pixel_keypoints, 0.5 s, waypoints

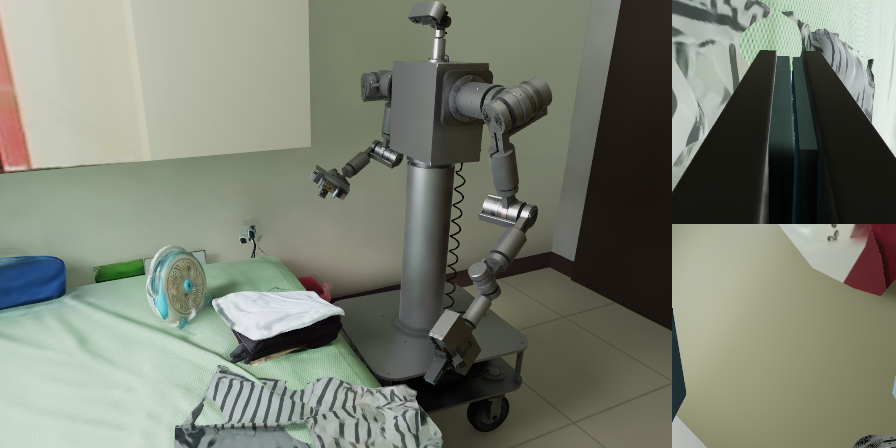R -27 -124 1768, -3 30 -95, 83 54 14, 55. L 233 371 1204, -62 69 -37, -49 -71 -50, 0. Camera 923, 0 -94 -34

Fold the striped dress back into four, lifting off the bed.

R494437500483438500502458500 L622676504588719493604749525
